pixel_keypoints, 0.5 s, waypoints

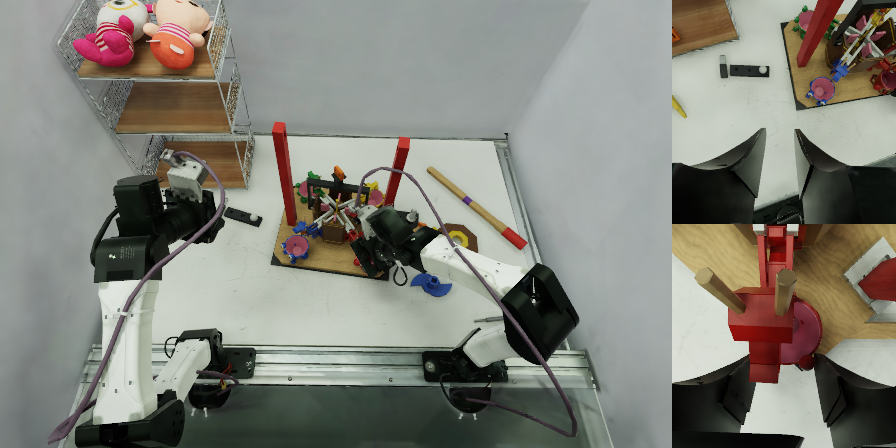R 101 97 968, -34 8 94, 80 -50 34, 56. L -255 -11 763, 30 -37 88, 95 23 -22, 30. Camera 953, 3 -51 -86

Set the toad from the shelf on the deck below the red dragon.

R560555499533560507543549493 L339527500388495501369488499
